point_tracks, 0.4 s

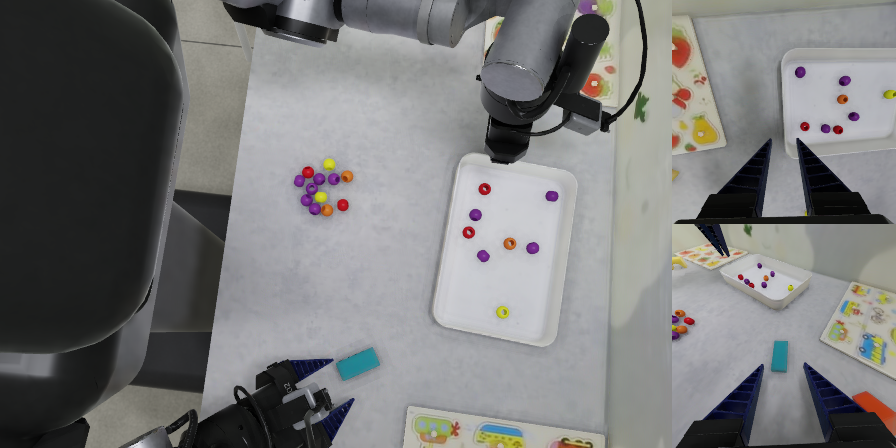R 3 222 843, 72 -28 64, 48 87 -15, 60. L 242 -112 884, 19 31 93, -21 94 -27, 37. Camera 923, 0 -17 -98
0: (270.8, 424.9, 0.767)
1: (324.7, 356.7, 0.849)
2: (352.0, 408.4, 0.837)
10: (507.3, 107.5, 0.773)
11: (498.4, 165.7, 0.877)
12: (503.7, 130.4, 0.892)

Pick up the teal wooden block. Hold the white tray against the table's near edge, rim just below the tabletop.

0: (274.4, 422.9, 0.772)
1: (325.8, 354.8, 0.854)
2: (353.1, 400.9, 0.844)
10: (530.1, 112.5, 0.773)
11: (512.8, 167.2, 0.879)
12: (516.8, 137.8, 0.893)
